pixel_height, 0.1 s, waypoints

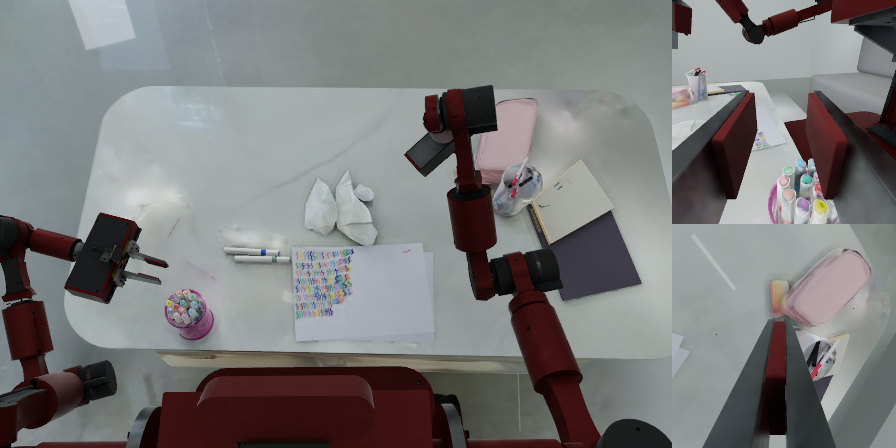R 240 1058 666, 30 89 34, 73 -44 52, 0. L -334 1104 419, 97 0 -26, -26 1 -97, 28. Camera 1319, 0 90 43, 100 0 0

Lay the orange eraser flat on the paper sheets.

R456146199500501501500 L157272216500500501499
